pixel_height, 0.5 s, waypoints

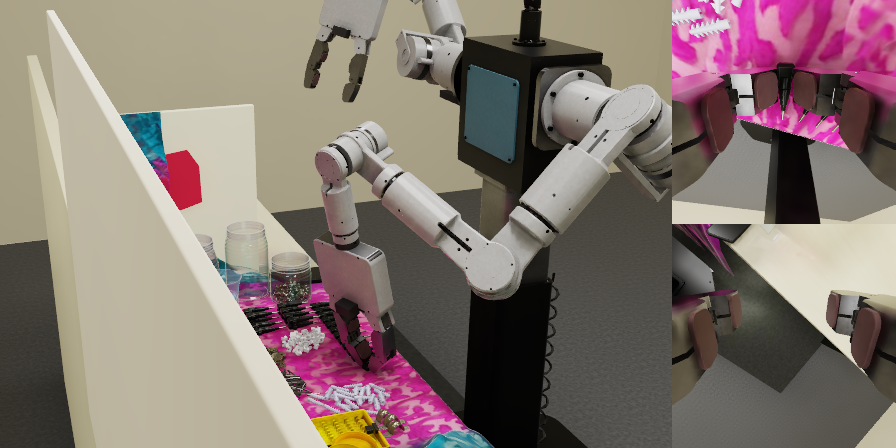R -18 462 2302, -29 95 -8, -84 -22 50, 101. L 70 861 1572, 18 97 16, -65 -1 76, 18. Camera 870, 0 34 94, 100 0 0

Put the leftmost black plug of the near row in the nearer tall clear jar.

R329091408 L368331076500500500499
